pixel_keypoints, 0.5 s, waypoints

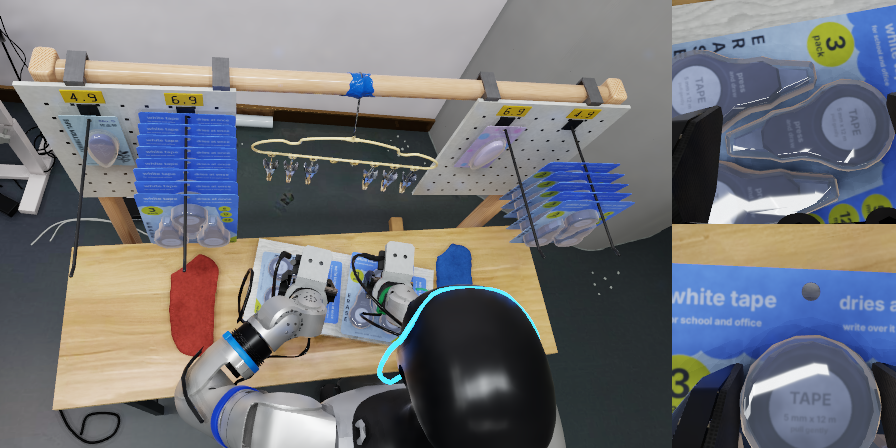R 90 102 941, -7 -22 97, 98 15 11, 47. L -51 101 900, -3 -26 97, 97 24 10, 63. Camera 939, 19 -41 -89

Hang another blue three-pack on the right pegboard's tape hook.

R558611498533573498558578497 L471621500495590500450572500
